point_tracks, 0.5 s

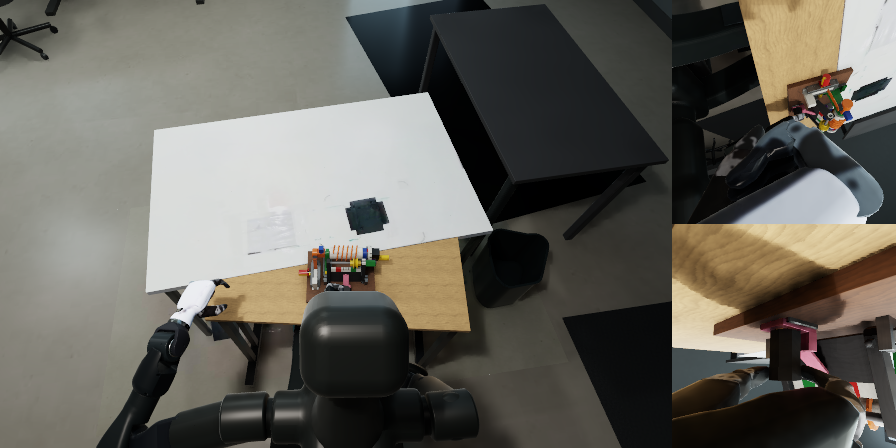R 33 217 1292, 64 -26 73, -69 -62 38, 25, tips -22 106 164, -24 151 180, -27 98 112, -47 103 114, -64 103 107. L -317 210 1137, 72 22 66, 5 -96 26, 45, tips 48 103 159, 50 171 163, 42 111 103, 62 113 95, 77 117 89. Camera 1272, 0 -52 -85
0: (321.7, 305.6, 1.205)
1: (350.9, 295.2, 1.284)
2: (341.3, 285.9, 1.301)
3: (-0.022, 0.106, 0.164)
4: (-0.024, 0.151, 0.180)
5: (-0.027, 0.098, 0.112)
6: (-0.047, 0.103, 0.114)
7: (-0.064, 0.103, 0.107)
10: (185.2, 292.9, 1.058)
11: (227.1, 285.8, 1.145)
12: (224.4, 308.6, 1.128)
13: (0.048, 0.103, 0.159)
14: (0.050, 0.171, 0.163)
15: (0.042, 0.111, 0.103)
16: (0.062, 0.113, 0.095)
17: (0.077, 0.117, 0.089)

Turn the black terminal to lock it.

0: (321.8, 305.8, 1.206)
1: (354.0, 298.2, 1.279)
2: (338.5, 283.2, 1.307)
3: (-0.022, 0.100, 0.166)
4: (-0.025, 0.165, 0.181)
10: (185.2, 292.9, 1.058)
11: (227.3, 285.0, 1.146)
12: (224.3, 309.6, 1.127)
13: (0.048, 0.104, 0.159)
